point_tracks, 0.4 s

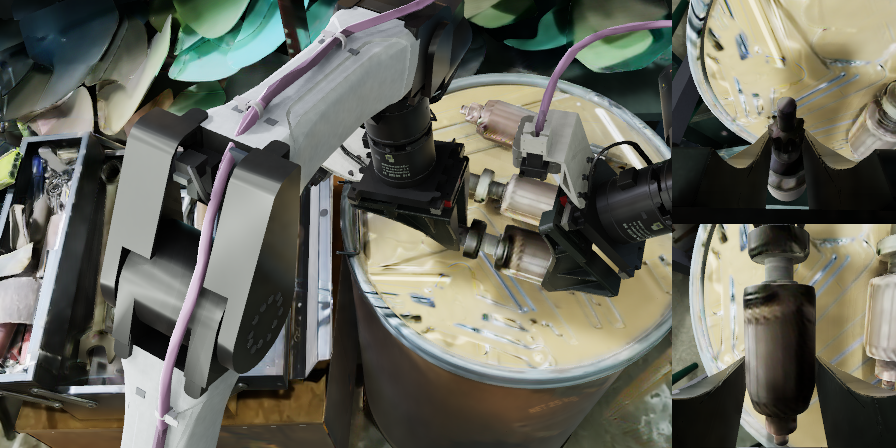R 212 34 676, -58 25 77, 37 -76 53, 49. L 114 7 704, 19 61 77, 37 -77 52, 23. Camera 697, -9 -51 -86
0: (674.5, 228.1, 0.583)
1: (548.0, 288.0, 0.657)
2: (562.6, 232.0, 0.694)
10: (439.9, 148.3, 0.612)
11: (455.4, 214.7, 0.716)
12: (443.1, 247.9, 0.693)

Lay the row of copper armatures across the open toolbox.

0: (686.9, 202.0, 0.558)
1: (557.2, 240.6, 0.646)
2: (562.8, 219.0, 0.658)
10: (436.1, 118.9, 0.585)
11: (455.0, 194.0, 0.685)
12: (449.1, 210.5, 0.676)
